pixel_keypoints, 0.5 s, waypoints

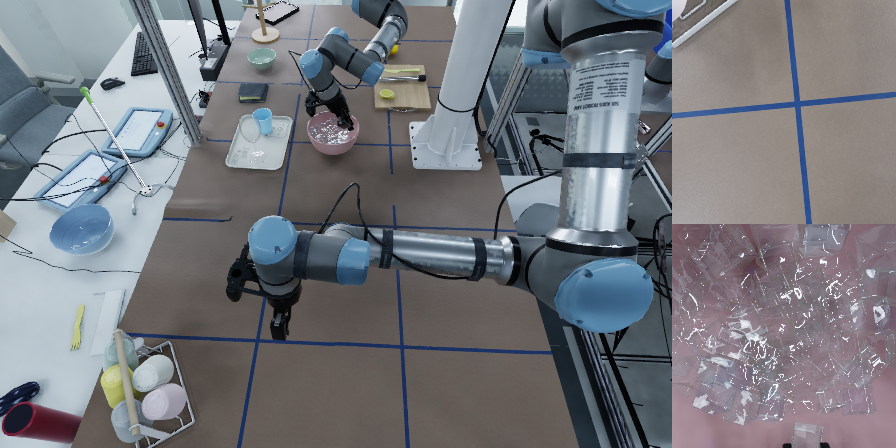R 53 -371 1383, 44 43 79, 0 -88 48, 22. L -107 202 822, -2 59 81, 12 -80 58, 88. Camera 1017, -1 -58 -82

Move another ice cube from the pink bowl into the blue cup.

R504283441511329451511323445
